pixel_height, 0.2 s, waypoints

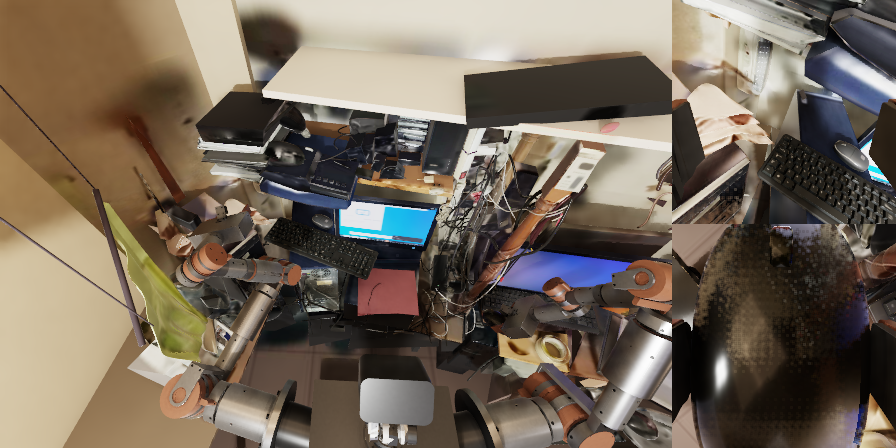R 572 1017 380, -25 94 22, 68 1 74, 67. L -315 639 574, 3 35 94, 97 -25 6, 72. Camera 1183, -1 77 64, 100 2 0

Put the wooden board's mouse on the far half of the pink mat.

R494320199500499500497 L236213543500500500499
